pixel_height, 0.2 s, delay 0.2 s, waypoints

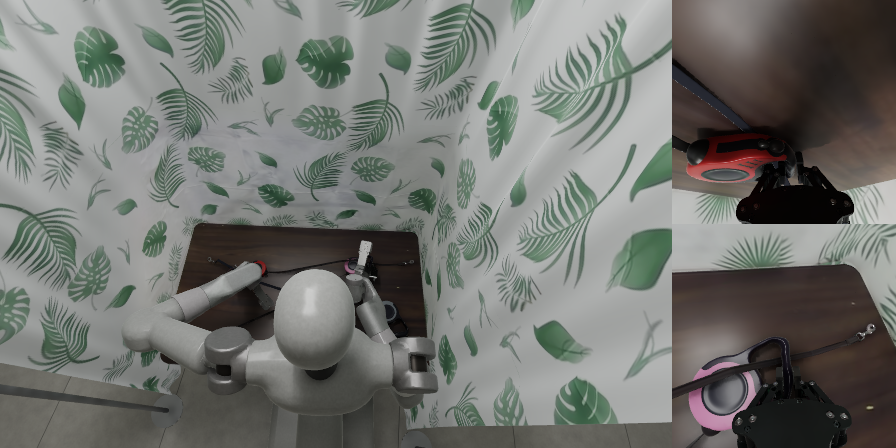R 173 1349 588, 32 70 64, 95 -22 -24, 12. L -349 1367 533, -30 91 29, -69 1 -73, 13. Camera 1388, 2 86 51, 100 -2 0

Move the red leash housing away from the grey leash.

R370266040500500500488 L243280021500500501487
